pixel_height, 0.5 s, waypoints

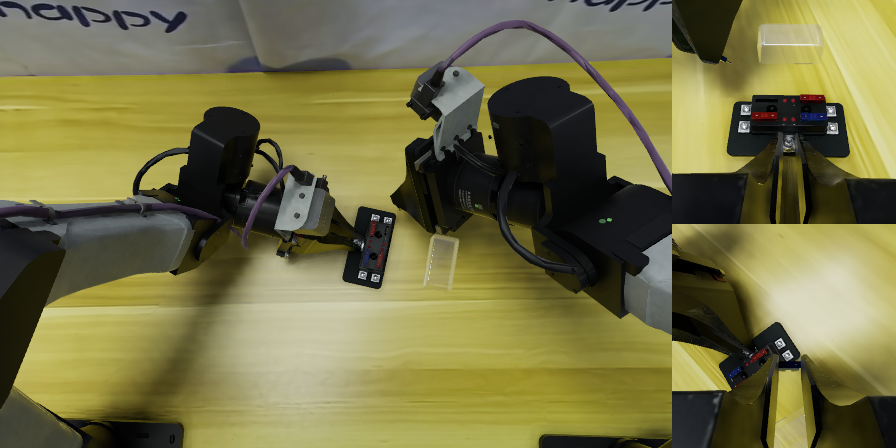R 67 524 165, -64 64 42, 71 28 65, 18. L 8 582 119, 95 22 -22, -22 -1 -97, 10. Camera 605, -2 97 23, 100 2 0

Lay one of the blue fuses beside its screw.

R414182070463540475482 L351242011497496505490
